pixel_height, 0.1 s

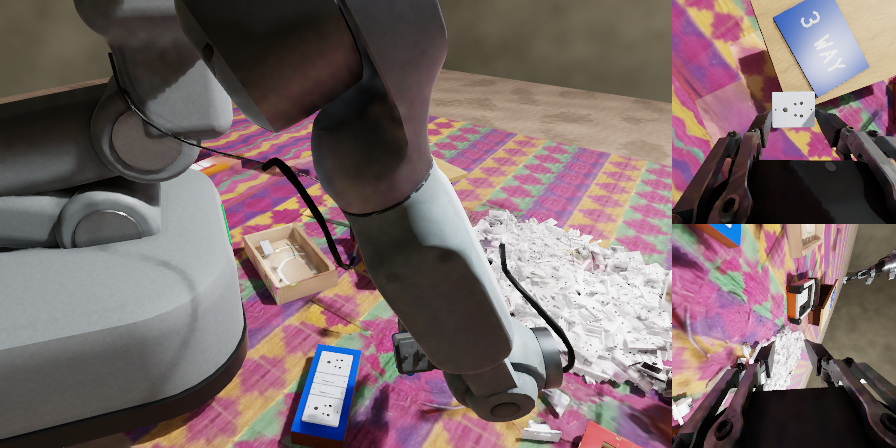R 179 493 555, 10 51 85, -14 -84 52, 43. L 3 487 1384, 40 91 2, 24 -8 -97, 58. Camera 663, 0 51 86, 100 0 0

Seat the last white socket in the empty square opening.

R445309170500500500501 L340135178498513499458
